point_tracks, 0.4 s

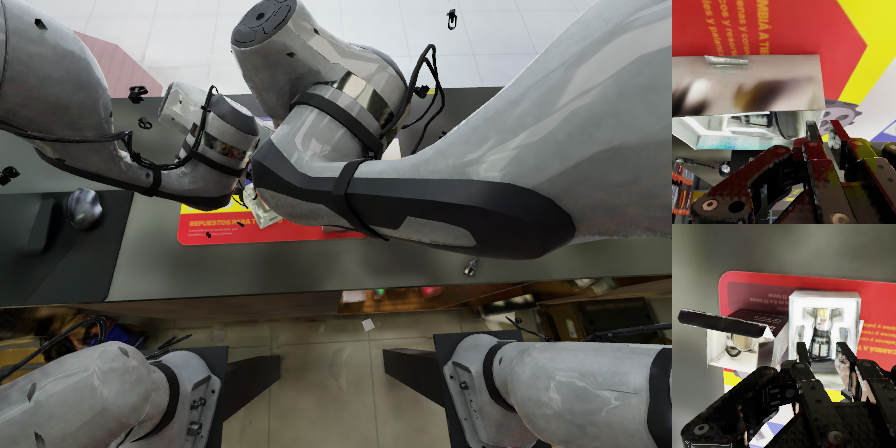R 6 -71 578, 21 32 92, -97 19 15, 27. L -47 -132 724, 66 20 72, -12 -93 36, 14. Camera 711, 2 -36 -93
0: (324.4, 154.3, 0.467)
1: (351.0, 185.1, 0.574)
2: (327.7, 190.0, 0.581)
10: (277.2, 151.9, 0.637)
11: (316.1, 164.3, 0.730)
12: (317.4, 176.2, 0.718)

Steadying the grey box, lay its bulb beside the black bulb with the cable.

0: (321.5, 177.7, 0.552)
1: (345.7, 201.5, 0.658)
2: (325.6, 205.6, 0.665)
10: (276.5, 151.7, 0.638)
11: (315.4, 164.2, 0.731)
12: (316.7, 175.7, 0.719)
